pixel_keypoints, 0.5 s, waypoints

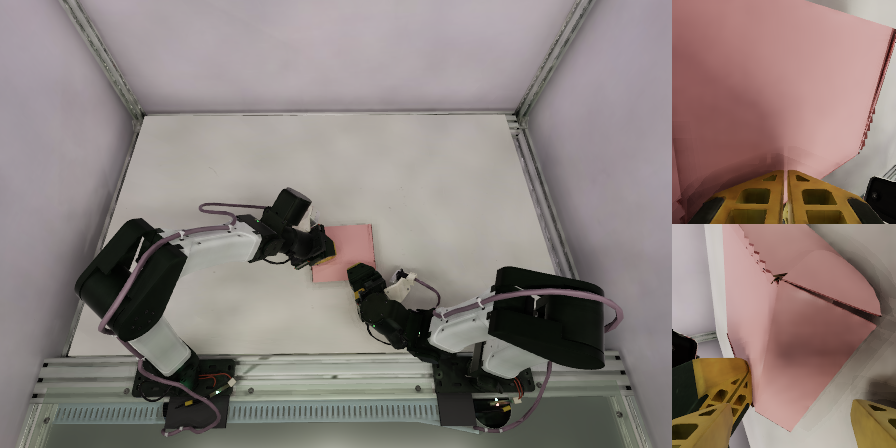R 43 127 856, -44 -44 78, 23 78 58, 59. L -11 71 878, 66 27 70, 73 -45 -51, 0. Camera 852, 0 -49 -87

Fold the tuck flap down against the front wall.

R547630509514560507522600511 L457529501498544503491549502
